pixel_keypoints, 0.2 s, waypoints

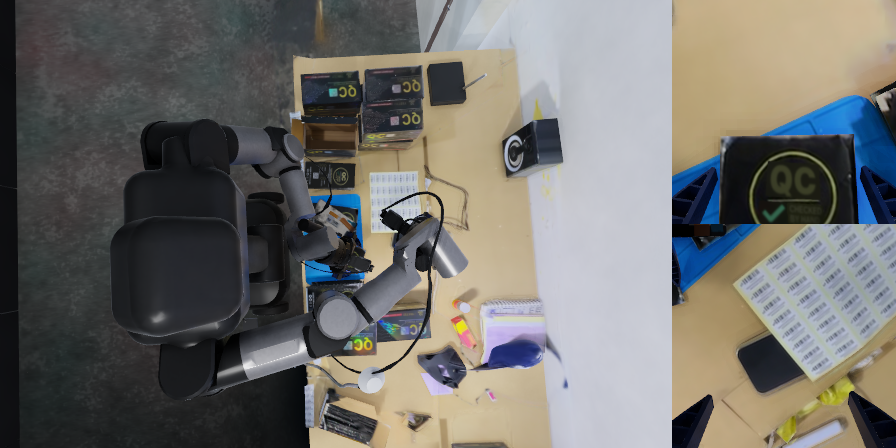R 209 29 997, -5 -8 100, 58 -82 -4, 85. L 59 119 1147, 44 24 86, -35 93 -8, 90. Camera 1174, 0 -7 -100

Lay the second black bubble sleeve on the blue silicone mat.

R583522500560538500582491500 L502544501512577500524527501
